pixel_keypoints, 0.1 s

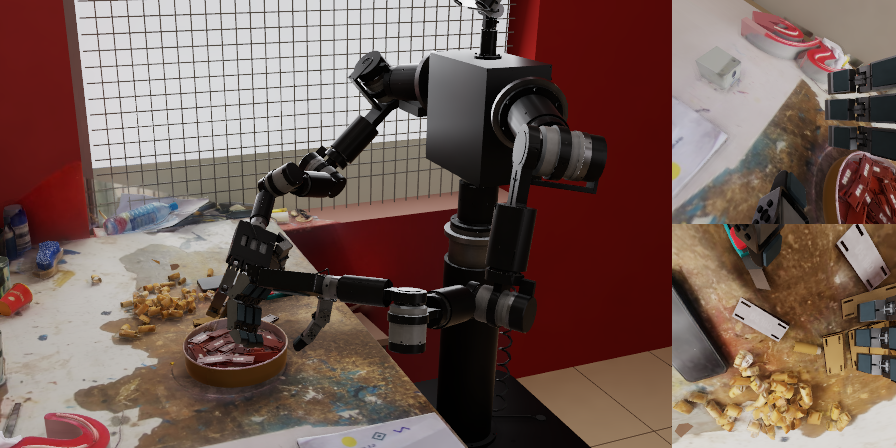R -217 180 1974, -31 68 66, 67 -34 66, 114, tips -112 -40 144, -158 -168 125, -136 -196 131, -109 -214 123. L -109 231 1518, -12 99 -4, -97 -13 -19, 58, tips -112 60 135, -120 128 137, -94 145 136, -70 163 128. Camera 887, 0 -94 -34

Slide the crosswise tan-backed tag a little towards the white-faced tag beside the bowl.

R429563497397626497437593497t500500500i501501500m501501500r500501500 L452586500425674500462680500t500501499i500500500m500500500
